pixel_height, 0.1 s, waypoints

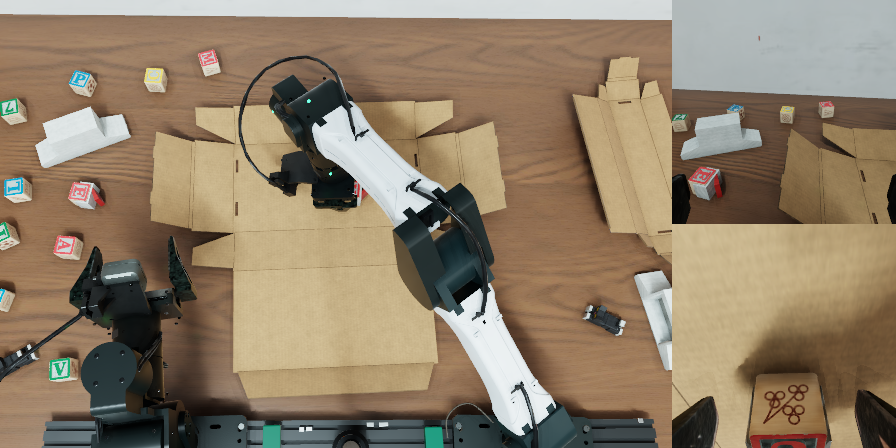R 32 872 355, 19 98 -2, 4 1 100, 66. L -244 708 199, -16 8 98, 99 2 16, 94. Camera 903, 2 95 32, 100 -2 0

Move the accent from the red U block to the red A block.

R343191027500503501501 L135251195
